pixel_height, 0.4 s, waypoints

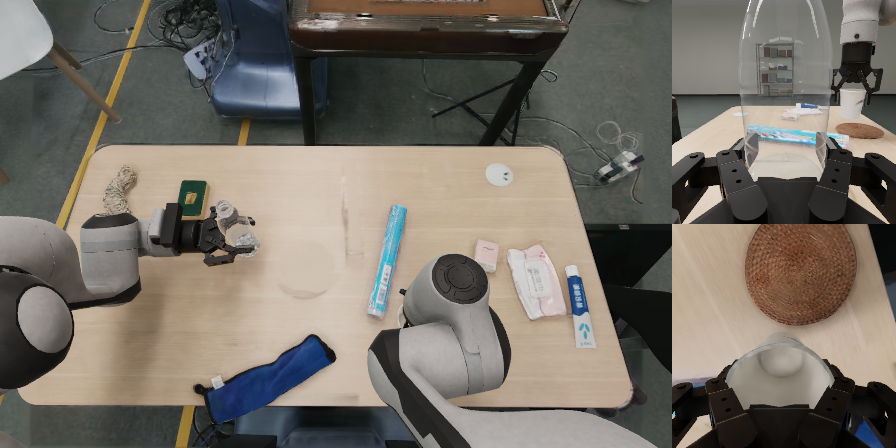R 159 770 122, 1 100 0, -40 1 -92, 66. L -195 746 303, 100 0 3, 3 0 -100, 54. Camera 891, 0 91 40, 100 0 0

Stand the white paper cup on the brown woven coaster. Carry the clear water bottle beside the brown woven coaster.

R446347098500469501501 L292238167500508500501
